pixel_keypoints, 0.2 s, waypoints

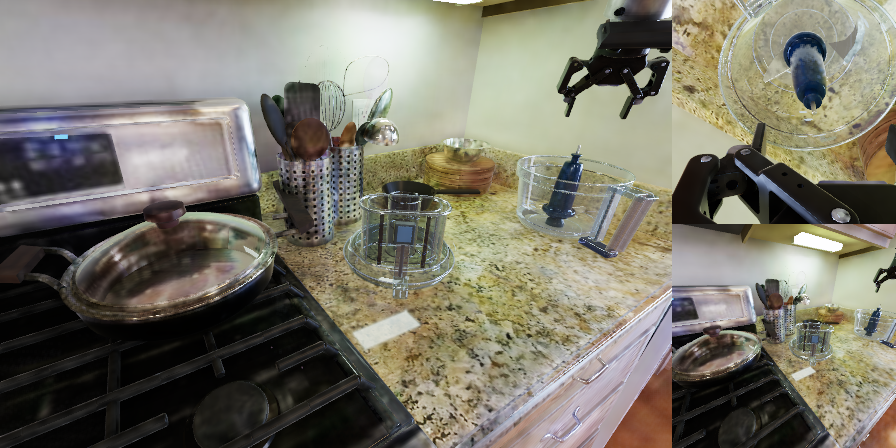R 497 -206 638, 10 76 65, -93 -16 33, 87. Camera 353, 0 -89 -45

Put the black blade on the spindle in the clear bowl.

done
